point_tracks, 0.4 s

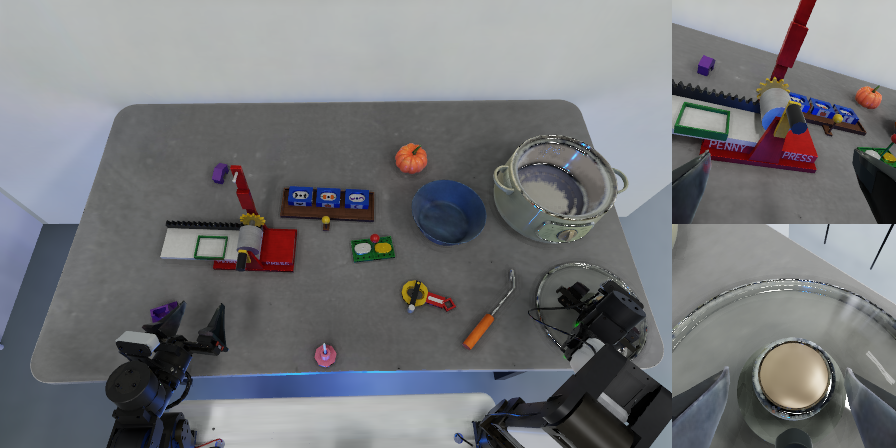R 565 177 885, 57 -15 81, 67 66 -35, 69. L -251 159 765, 26 -72 64, 91 -3 -41, 88. Camera 914, 0 -47 -88
0: (594.8, 325.7, 0.788)
1: (580.0, 291.5, 0.901)
2: (616.8, 321.8, 0.870)
10: (167.2, 370.3, 0.689)
11: (224.4, 310.8, 0.743)
12: (179.1, 307.5, 0.787)

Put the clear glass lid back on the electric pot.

0: (595.6, 325.7, 0.788)
1: (595.2, 303.2, 0.889)
2: (603.4, 310.1, 0.881)
10: (167.2, 370.3, 0.688)
11: (224.4, 310.8, 0.743)
12: (179.1, 307.5, 0.787)
